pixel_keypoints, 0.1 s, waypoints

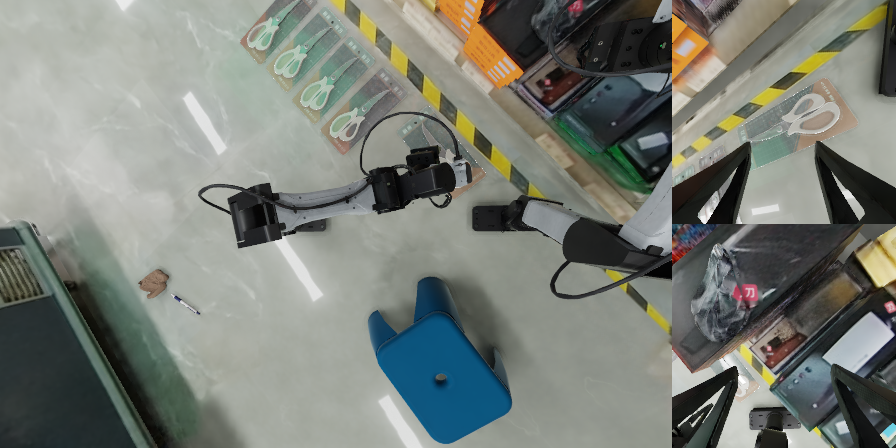R 454 -281 448, 18 -48 86, 98 0 -21, 98. L 254 -151 693, 65 -46 60, 31 89 35, 68. Camera 853, -21 4 -98

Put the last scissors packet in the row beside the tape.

R847231500 L583428501610435503588385546
